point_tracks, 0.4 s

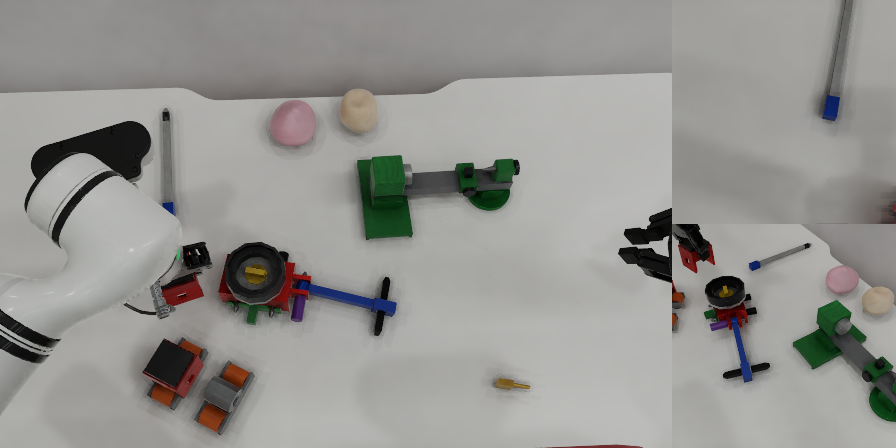R 297 21 666, -61 9 79, 41 -82 41, 16. L -178 54 741, -9 18 98, 94 -31 14, 44. Camera 796, 0 -45 -90
0: (773.8, 236.4, 0.572)
1: (633.3, 261.3, 0.659)
2: (641.6, 230.4, 0.674)
10: (154.3, 258.7, 0.623)
11: (202.0, 263.8, 0.745)
12: (145.0, 282.3, 0.736)

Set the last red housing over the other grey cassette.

0: (773.8, 236.1, 0.571)
1: (633.4, 260.7, 0.659)
2: (641.6, 230.5, 0.673)
10: (181.7, 295.5, 0.590)
11: (195.6, 303.9, 0.708)
12: (179.2, 315.0, 0.703)
